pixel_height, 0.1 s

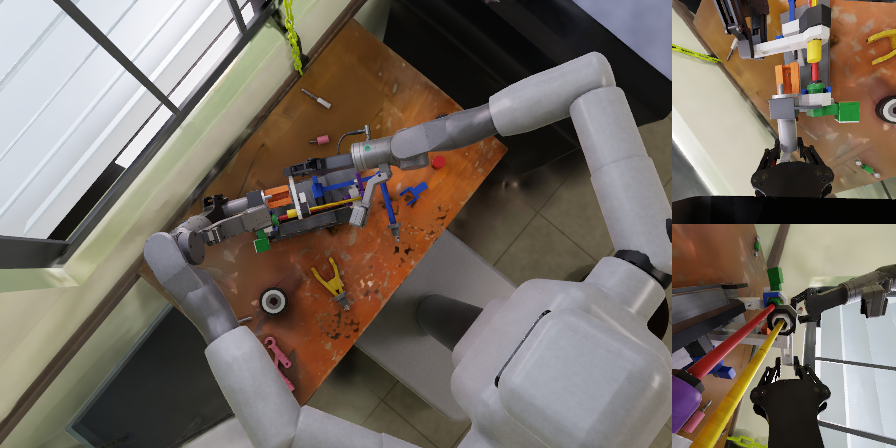R -82 1172 183, -95 26 -15, -25 -97 -7, 23. L -217 1188 107, 16 92 35, 24 31 -92, 30. Camera 1330, 1 100 7, 100 -1 0

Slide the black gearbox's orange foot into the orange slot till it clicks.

R291173158500500500499 L227209143500500500470
